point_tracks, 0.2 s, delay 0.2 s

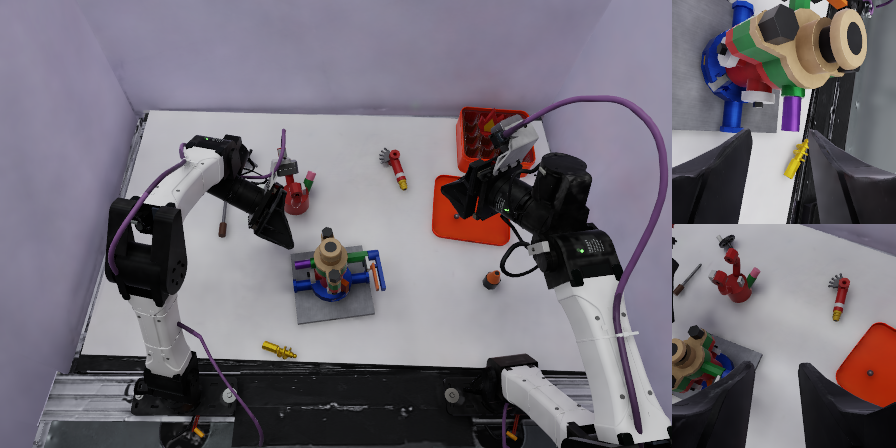R 204 -67 770, -53 -51 67, 84 -37 39, 31. L -96 29 923, 84 46 28, 20 22 -95, 41. Camera 965, 0 -51 -86
0: (512.8, 220.3, 0.690)
1: (445.1, 189.3, 0.760)
2: (467.4, 179.3, 0.780)
10: (235.1, 210.7, 0.889)
11: (290.3, 242.2, 0.893)
12: (287.3, 234.7, 0.952)

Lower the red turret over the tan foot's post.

0: (512.7, 220.3, 0.690)
1: (445.0, 189.3, 0.760)
2: (467.3, 179.2, 0.780)
10: (237.1, 197.3, 0.879)
11: (287.2, 234.6, 0.917)
12: (276.4, 226.3, 0.969)
